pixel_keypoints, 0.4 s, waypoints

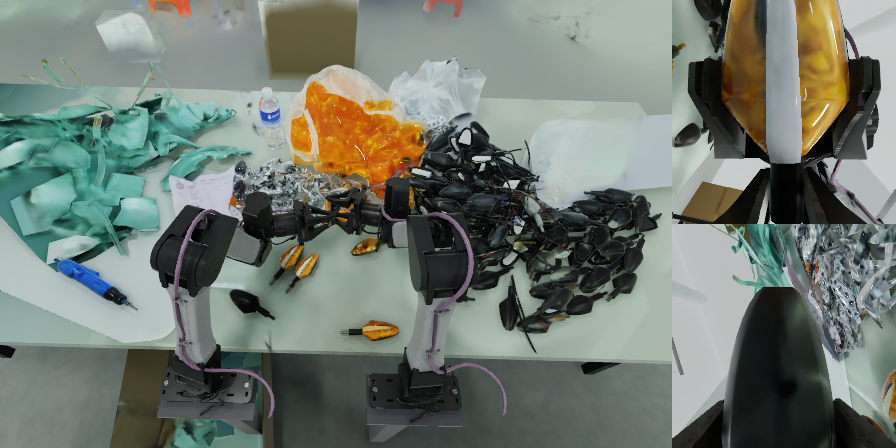R -12 -43 949, -93 -18 33, 6 80 60, 51. L -13 -13 909, 98 -13 15, -1 -79 -62, 15. Camera 901, 2 -57 -82

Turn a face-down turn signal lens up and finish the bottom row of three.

R543488500498453492499497505 L445502500493488507493497497
